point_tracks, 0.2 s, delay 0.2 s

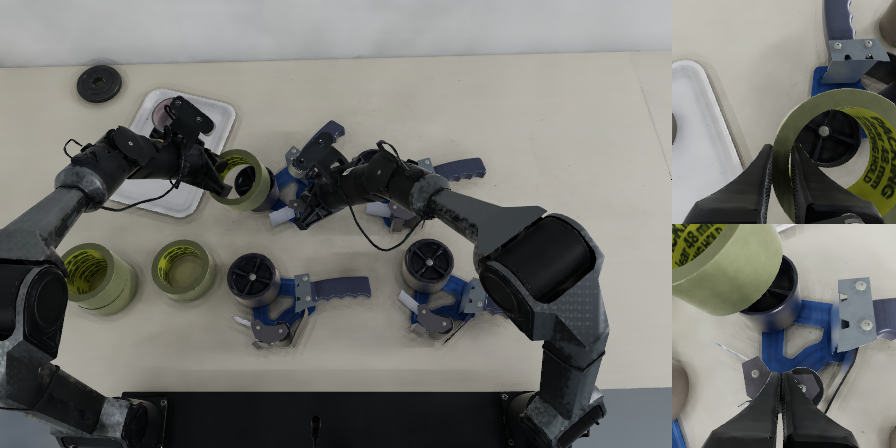R -47 -48 851, -56 7 83, 59 -67 45, 2. L -205 -105 836, 37 -8 93, 75 61 -25, 13. Camera 850, -1 -38 -93
0: (348.8, 187.1, 0.751)
1: (305.2, 200.4, 0.846)
2: (313.1, 192.1, 0.856)
10: (168.5, 160.4, 0.725)
11: (223.3, 168.6, 0.832)
12: (209.9, 157.4, 0.840)

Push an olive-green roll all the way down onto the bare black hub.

0: (349.9, 189.2, 0.756)
1: (307.2, 203.8, 0.851)
2: (315.0, 195.7, 0.861)
10: (169.4, 156.4, 0.720)
11: (222.3, 162.4, 0.828)
12: (214.1, 155.6, 0.833)
